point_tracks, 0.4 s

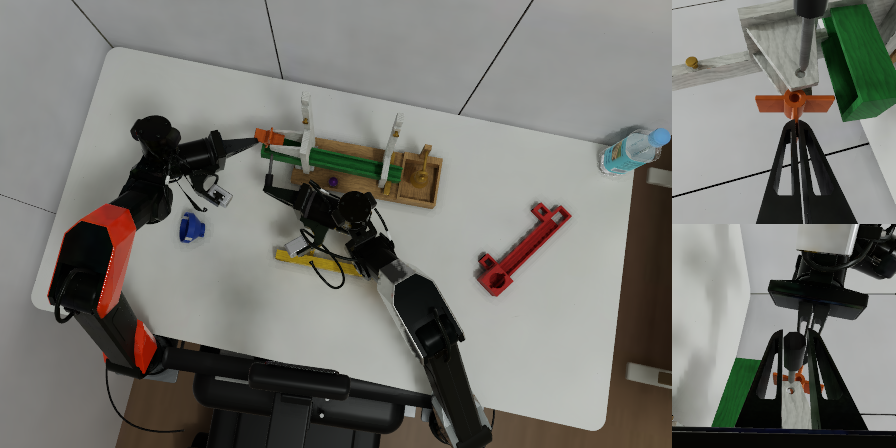R -122 -66 941, -94 -34 6, 0 -18 -98, 14. L -160 -157 942, 92 -29 28, -25 12 96, 3. Camera 1047, 1 -18 -98
0: (330.8, 210.7, 0.935)
1: (272.2, 191.4, 0.958)
2: (270.0, 187.0, 0.925)
10: (188.0, 156.7, 0.909)
11: (250.9, 142.5, 0.953)
12: (252.0, 139.0, 0.931)

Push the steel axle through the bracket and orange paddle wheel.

0: (330.8, 210.7, 0.934)
1: (271.7, 190.6, 0.951)
2: (270.4, 187.9, 0.931)
10: (196.3, 158.9, 0.916)
11: (258.5, 144.9, 0.960)
12: (259.7, 142.0, 0.940)
